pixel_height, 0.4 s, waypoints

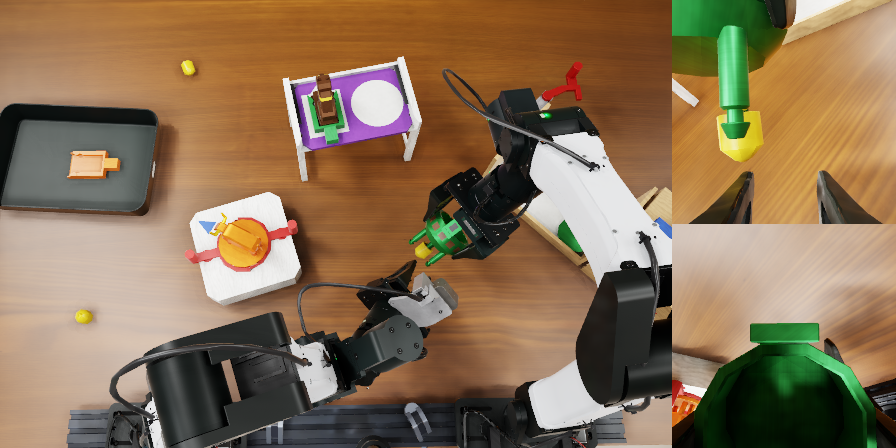R 156 784 234, -44 87 -21, 59 10 -80, 64. L 122 848 188, 51 41 75, 63 41 -66, 33. Camera 903, 0 95 30, 100 0 0

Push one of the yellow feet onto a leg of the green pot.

R445234119500501500487 L420259063516485506501
